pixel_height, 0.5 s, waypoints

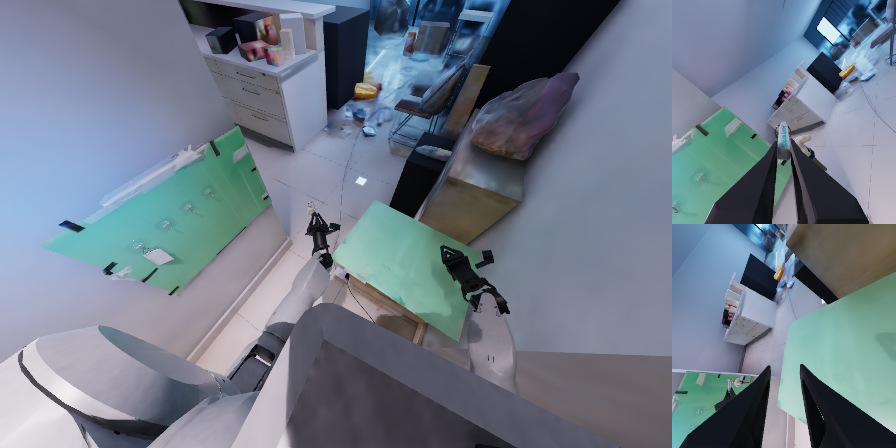R 401 639 290, -10 36 93, 54 80 -26, 34. L -91 688 487, -17 -21 96, 60 75 27, 15. Base. Head 25 57. Camera 933, 0 84 54, 100 0 0

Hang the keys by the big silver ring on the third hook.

R445251294500499500501 L289211271498477500494 B500500500
